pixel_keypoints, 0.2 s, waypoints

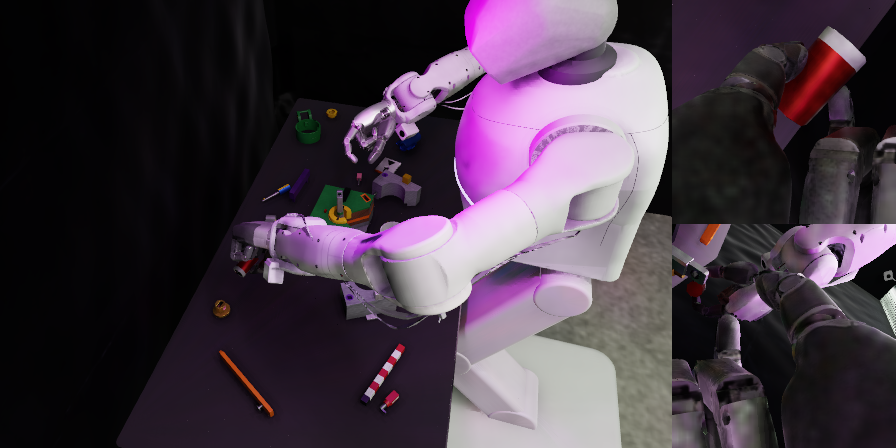R 63 -151 1243, -13 95 -27, 94 3 -34, 26, tips -48 -76 200, -46 -109 198, -28 -77 98, -6 -78 91, 12 -85 82. L -198 89 1164, -45 68 58, -78 -62 13, 26, tips -47 79 196, -46 115 196, -26 79 99, -6 81 93, 13 87 83. Camera 994, 0 -69 -72

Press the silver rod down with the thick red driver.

R532336500516404501537404499t500500500i500501500 L426575486408641466416649466t500500500
